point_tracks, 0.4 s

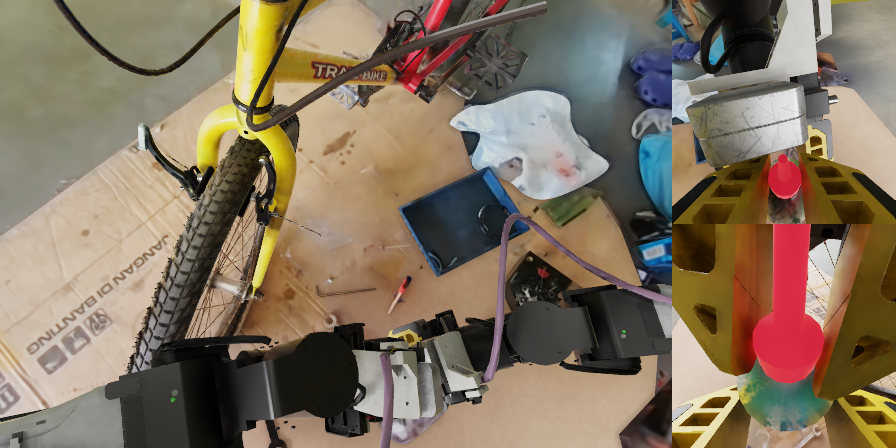R 76 183 498, -89 36 28, -29 -92 27, 45. L 77 165 441, 83 15 53, 4 94 -33, 19. Camera 1061, 9 -32 -94
0: (493.6, 344.1, 0.465)
1: (405.9, 398.4, 0.490)
2: (388.5, 345.2, 0.507)
10: (311.6, 380.7, 0.377)
11: (408.1, 393.7, 0.435)
12: (404.6, 355.6, 0.448)

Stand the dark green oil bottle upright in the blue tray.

0: (494.5, 344.3, 0.463)
1: (405.3, 396.0, 0.488)
2: (389.5, 348.1, 0.502)
10: (311.0, 380.8, 0.375)
11: (408.1, 406.5, 0.429)
12: (403.7, 346.1, 0.449)
